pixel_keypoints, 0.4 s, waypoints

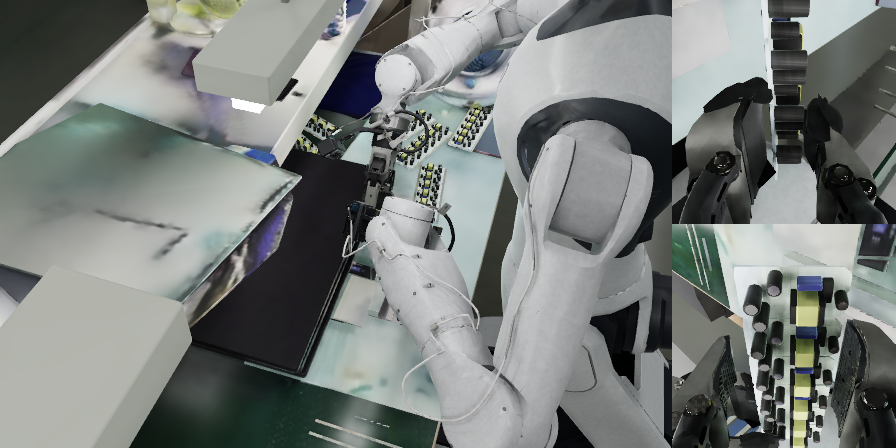R 70 -33 1269, -22 97 8, 24 -3 97, 54. L 158 6 1230, 24 -4 97, 25 -96 -10, 16. Camera 1044, 0 -70 -72

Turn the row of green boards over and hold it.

R556349530538431514544443518 L559515508572492505570507506
